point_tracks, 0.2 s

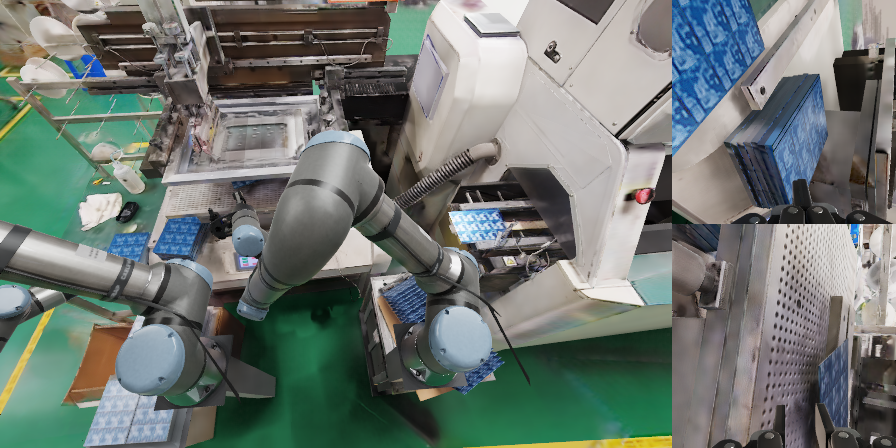R -332 -77 941, -35 -41 84, -17 -86 -49, 24. L -726 128 905, 45 -39 80, 24 -81 -53, 0. Camera 998, 2 -56 -83
0: (244.0, 215.1, 0.840)
1: (244.0, 207.7, 0.952)
2: (239.7, 196.5, 0.931)
10: (78.5, 281.6, 0.809)
11: (121.3, 259.5, 0.900)
12: (122.4, 263.8, 0.910)

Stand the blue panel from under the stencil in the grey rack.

0: (243.1, 210.3, 0.852)
1: (243.1, 203.8, 0.964)
2: (238.8, 192.6, 0.943)
10: (78.5, 281.6, 0.809)
11: (121.3, 259.5, 0.900)
12: (122.4, 263.8, 0.911)
